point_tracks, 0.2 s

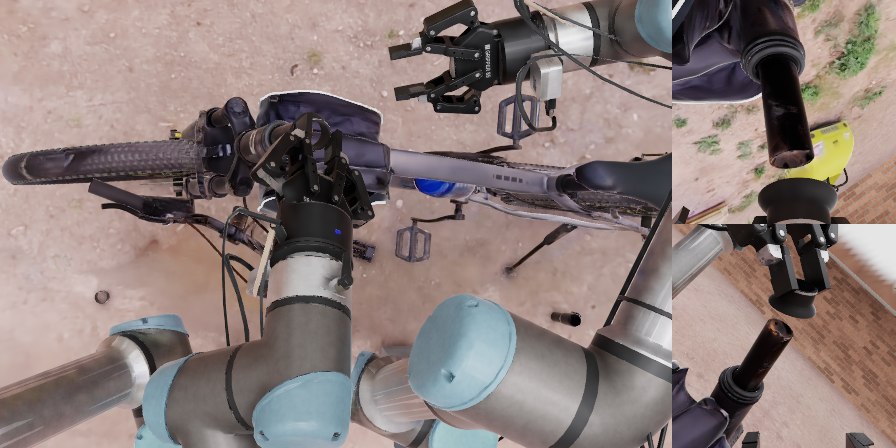R 77 -182 706, -98 17 11, -20 -73 -65, 49. L -18 -96 630, 2 -82 57, -78 -37 -50, 35. Camera 1610, 5 -5 -100
0: (500.5, 53.3, 0.693)
1: (403.5, 98.3, 0.729)
2: (396.3, 46.4, 0.683)
10: (314.0, 226.8, 0.562)
11: (298.1, 123.1, 0.617)
12: (338.7, 146.0, 0.644)

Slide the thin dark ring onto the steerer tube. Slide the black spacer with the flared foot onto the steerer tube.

0: (500.5, 53.1, 0.693)
1: (403.5, 98.2, 0.728)
2: (396.2, 46.4, 0.683)
10: (310.9, 228.5, 0.574)
11: (308.6, 133.9, 0.637)
12: (323.2, 142.1, 0.647)
